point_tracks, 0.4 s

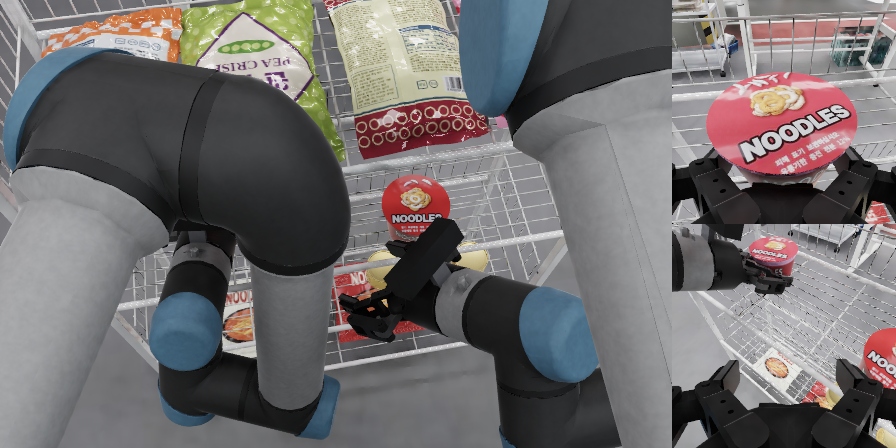R 42 62 806, -56 -13 82, 65 -68 34, 85. L -173 -33 953, -3 -55 83, 100 -3 1, 85. Camera 594, 0 -45 -89
0: (437.2, 295.8, 0.708)
1: (342.8, 305.4, 0.788)
2: (396.2, 245.1, 0.823)
10: (205.6, 249.1, 0.853)
11: (253.2, 200.3, 0.953)
12: (181.3, 202.1, 0.952)

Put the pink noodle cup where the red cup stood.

0: (437.2, 295.8, 0.708)
1: (342.7, 305.5, 0.788)
2: (396.3, 245.1, 0.823)
10: (204.4, 246.6, 0.846)
11: (235.6, 198.4, 0.947)
12: (197.2, 199.3, 0.946)
